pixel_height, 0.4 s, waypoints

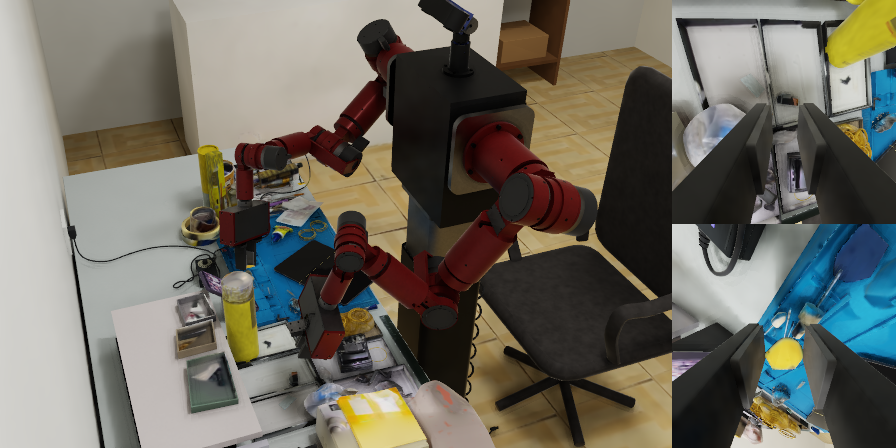R -228 1217 1608, -2 94 -34, 51 30 81, 28. L -65 1152 1228, -33 93 13, -21 -20 96, 18. Camera 1276, 0 56 83, 100 0 0

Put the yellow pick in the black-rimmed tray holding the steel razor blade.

R261265070486545472495 L305348124500500500501
